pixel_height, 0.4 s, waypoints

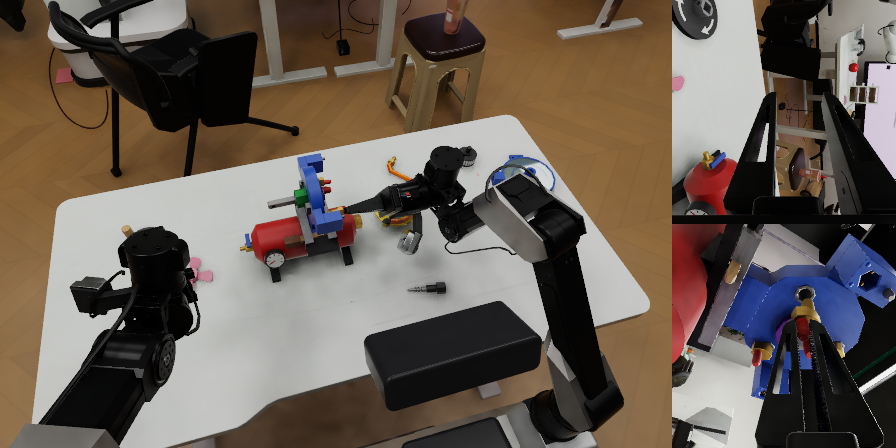R 27 656 486, -97 0 -26, 13 -87 -48, 8. L -289 569 356, -51 38 77, -1 -90 44, 27. Camera 805, 0 82 57, 100 0 0

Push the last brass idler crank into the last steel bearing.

R347211147503499502492 L146244236500500500501
